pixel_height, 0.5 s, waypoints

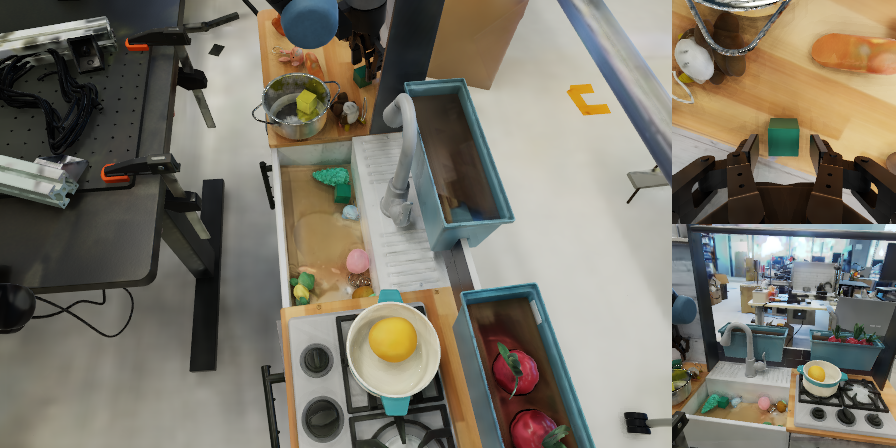R 64 625 681, 5 100 3, -49 0 87, 46. Camera 669, 1 89 46, 100 -1 0

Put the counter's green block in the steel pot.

R364072026500500500499
